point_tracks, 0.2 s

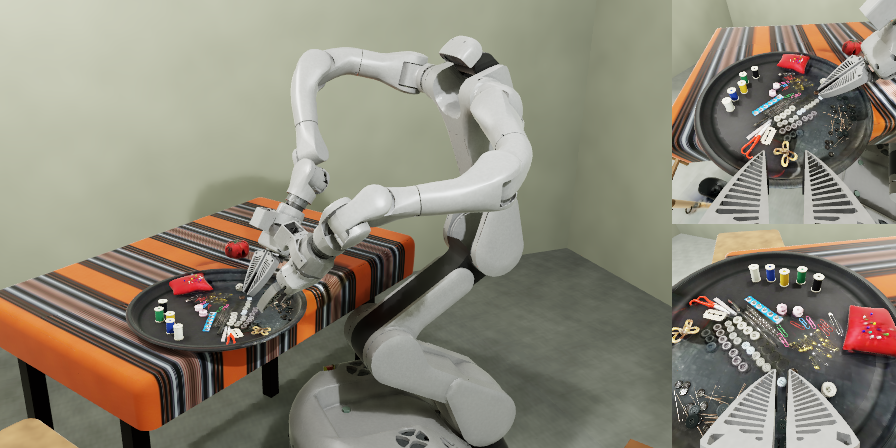R -221 169 1860, -46 88 -9, -65 -27 71, 13. L -145 177 1629, -49 54 69, 69 -25 68, 47. Camera 826, 0 -94 -34
0: (272.0, 248.2, 1.871)
1: (253.9, 291.6, 1.849)
2: (246.8, 287.4, 1.872)
10: (295.5, 276.2, 1.547)
11: (282.6, 297.5, 1.652)
12: (260.5, 307.0, 1.606)

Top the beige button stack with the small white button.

0: (271.8, 249.6, 1.870)
1: (253.6, 293.0, 1.847)
2: (246.5, 288.8, 1.871)
10: (295.5, 276.2, 1.547)
11: (283.0, 297.4, 1.653)
12: (260.3, 307.2, 1.606)
